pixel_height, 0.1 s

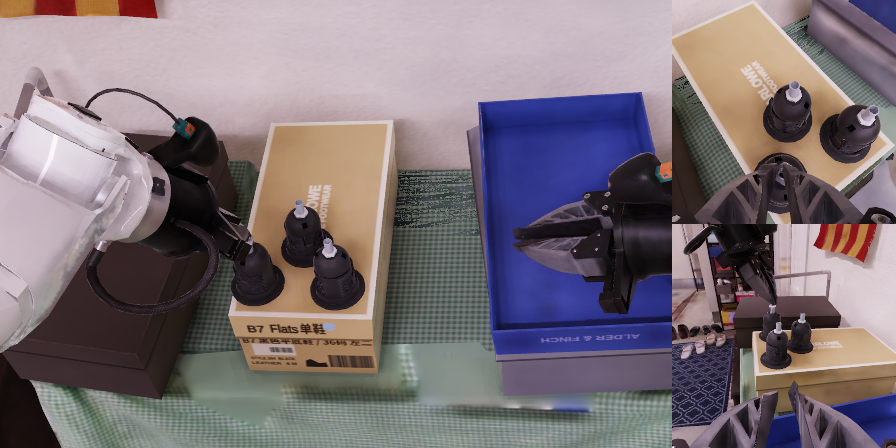R 65 744 551, -90 34 27, 29 1 96, 15. L -202 771 610, 38 85 37, 75 -5 -66, 11. Camera 957, -11 78 62, 99 14 0

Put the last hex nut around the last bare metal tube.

R529246213500500500501 L241239183494500506489
